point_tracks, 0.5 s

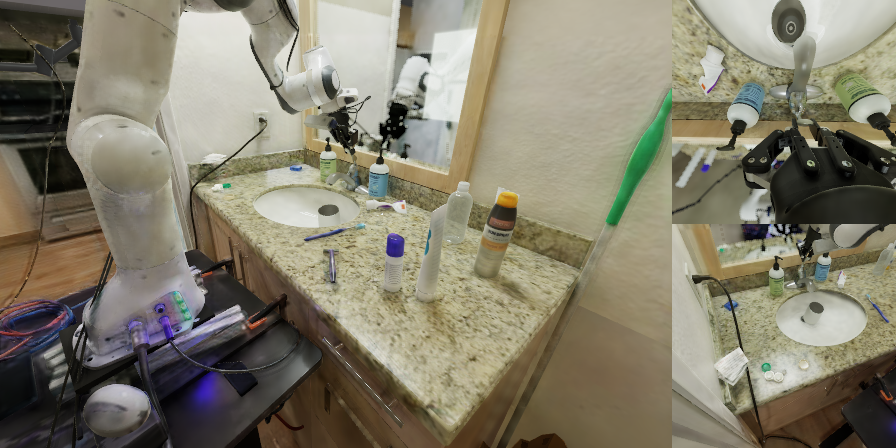R 51 -274 1055, 34 69 64, -62 -35 70, 28. Camera 383, 1 -89 -45
0: (339.1, 120.4, 0.978)
1: (354.0, 151.4, 1.038)
2: (345.5, 149.3, 1.072)

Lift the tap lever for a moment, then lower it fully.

0: (329.5, 132.6, 0.971)
1: (341.9, 162.7, 1.041)
2: (338.5, 161.5, 1.055)
